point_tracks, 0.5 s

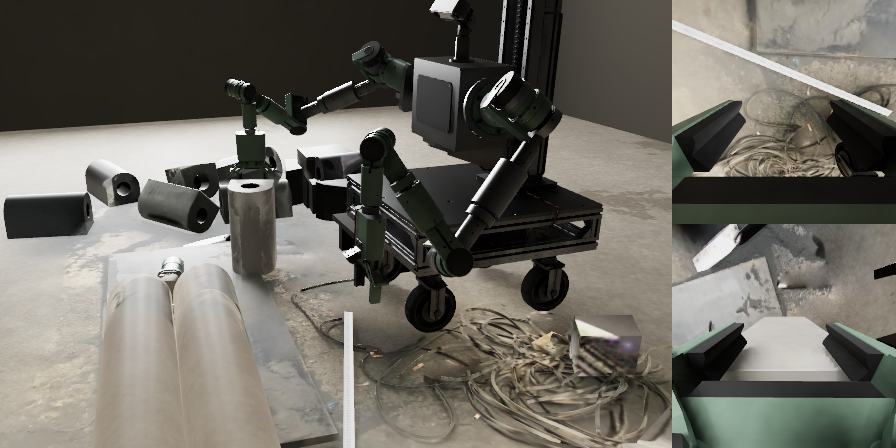R -288 -131 2305, 0 91 42, 100 0 1, 75. L 68 157 1475, -3 94 34, -34 -33 88, 75. Camera 956, 0 -94 -34
0: (251.4, 153.5, 2.255)
1: (239.5, 186.4, 2.305)
2: (266.9, 186.3, 2.306)
10: (368.9, 244.3, 1.434)
11: (358.6, 285.6, 1.517)
12: (375.1, 303.7, 1.433)

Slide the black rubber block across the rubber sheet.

0: (250.7, 153.3, 2.242)
1: (238.7, 186.4, 2.291)
2: (266.3, 186.4, 2.292)
